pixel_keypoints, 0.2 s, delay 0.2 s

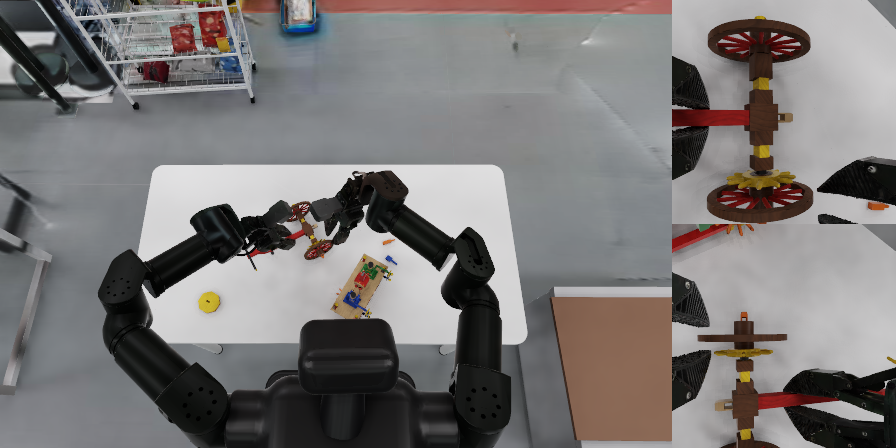R -13 39 1321, -32 54 78, -48 -80 35, 22. L -139 45 1375, 44 9 89, 48 82 -32, 14. Camera 1346, -1 -37 -93

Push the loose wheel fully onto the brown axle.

R508489507498529508492515506 L433518500457525502454518498
